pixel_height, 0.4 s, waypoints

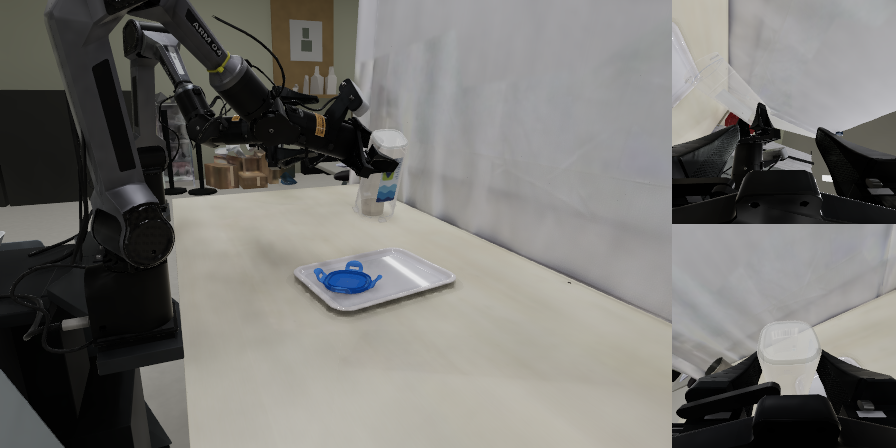R 83 96 737, 85 30 44, 27 47 -84, 63. L -49 54 817, 98 -7 -21, 3 -91 42, 99. Camera 323, 0 29 96, 100 0 0

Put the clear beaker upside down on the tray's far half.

R393174192459484487494 L310126269500500500501
